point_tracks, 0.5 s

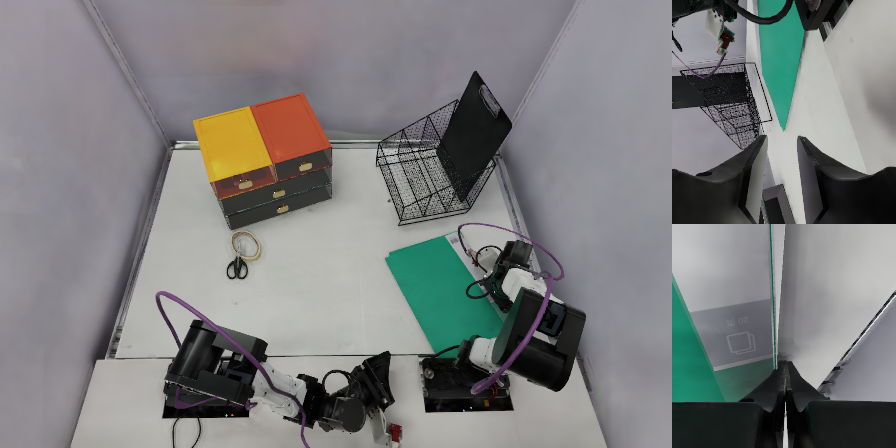R 463 216 989, 34 33 88, 84 -53 -13, 0. L 112 313 852, 82 -21 53, -27 68 68, 23. Camera 970, 0 -53 -85
0: (514.3, 298.7, 0.883)
1: (507.5, 307.4, 0.990)
2: (514.2, 303.6, 0.987)
10: (342.4, 384.2, 0.788)
11: (381.6, 365.0, 0.866)
12: (388.3, 356.8, 0.837)

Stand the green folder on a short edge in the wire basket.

0: (501.2, 306.5, 0.870)
1: (494.7, 315.6, 0.976)
2: (501.7, 312.1, 0.974)
10: (342.3, 384.3, 0.788)
11: (381.5, 365.1, 0.867)
12: (388.3, 356.7, 0.837)
